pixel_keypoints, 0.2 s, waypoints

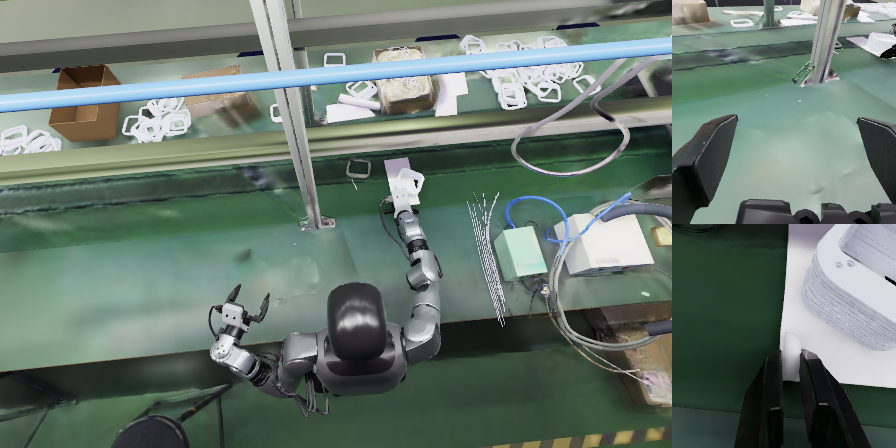R 211 -72 1191, -9 -46 88, 98 -22 -1, 9. L -232 192 951, 31 -78 54, 95 26 -16, 82. Camera 1108, -1 -34 -94

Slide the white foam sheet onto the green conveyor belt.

R569491499557469499563467499 L398663500
